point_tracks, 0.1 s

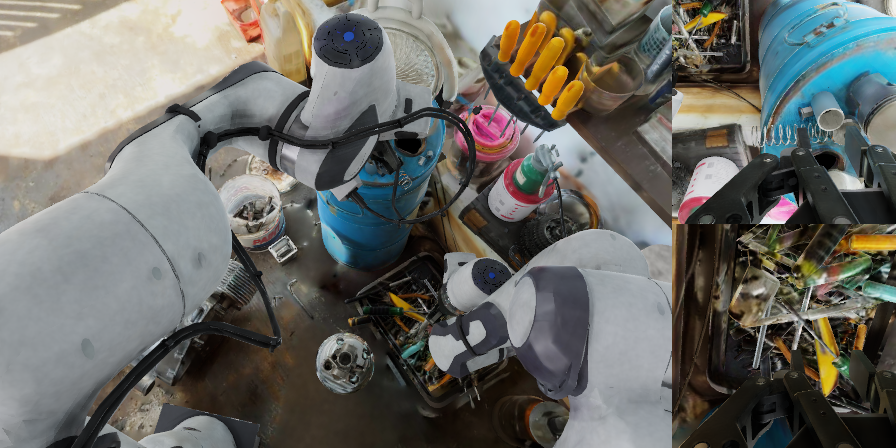R 258 206 1060, -2 34 94, -73 64 -24, 39. L 66 -120 751, 16 18 97, -59 -77 24, 31. Camera 1286, -1 -37 -93
0: (454.4, 299.4, 0.947)
1: (448.7, 299.5, 1.067)
2: (432.7, 316.1, 1.053)
10: (367.6, 127.7, 0.635)
11: (364.9, 144.6, 0.757)
12: (382.9, 166.1, 0.745)

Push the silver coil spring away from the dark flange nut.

0: (454.3, 299.4, 0.947)
1: (448.7, 299.5, 1.067)
2: (432.7, 316.0, 1.053)
10: (397.7, 123.5, 0.679)
11: (394.4, 139.7, 0.801)
12: (411.3, 160.3, 0.787)
